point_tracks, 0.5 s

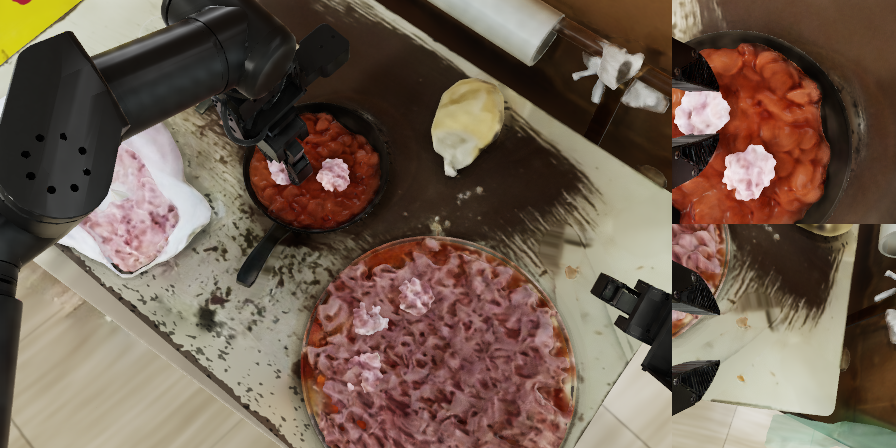R 345 85 800, 10 -9 99, 90 44 -5, 41. L -72 -87 969, 7 30 95, 71 65 -26, 37. Camera 913, 0 -37 -93
0: (663.5, 319.2, 0.682)
1: (601.8, 284.2, 0.802)
2: (648.9, 306.9, 0.799)
10: (272.4, 127.9, 0.855)
11: (300.0, 176.7, 0.961)
12: (272.4, 151.7, 0.976)

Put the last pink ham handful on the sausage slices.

0: (663.6, 319.2, 0.682)
1: (601.6, 284.1, 0.802)
2: (649.2, 307.0, 0.799)
10: (274.7, 127.5, 0.857)
11: (293.5, 167.6, 0.968)
12: (283.9, 158.9, 0.974)
